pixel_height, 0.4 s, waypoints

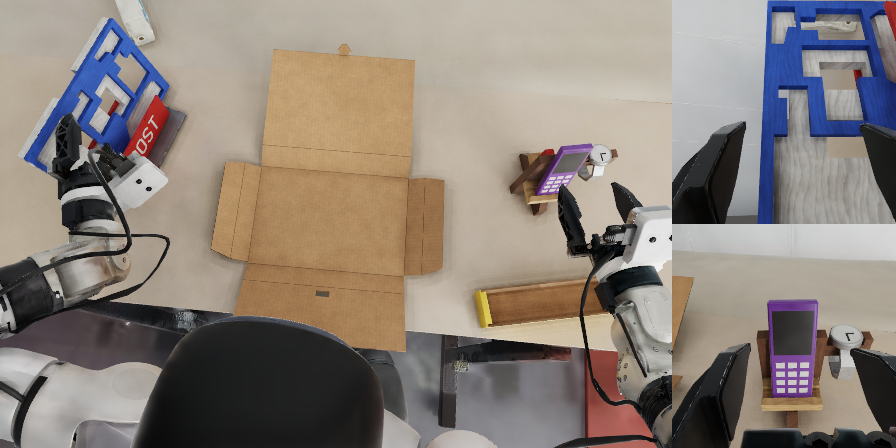R 308 538 204, -11 24 97, 99 0 11, 60. L -317 550 285, -25 14 96, 20 98 -9, 65. Camera 684, 0 96 29, 100 0 0

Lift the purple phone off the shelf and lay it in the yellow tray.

R574162134499500500501 L089136134500500500499
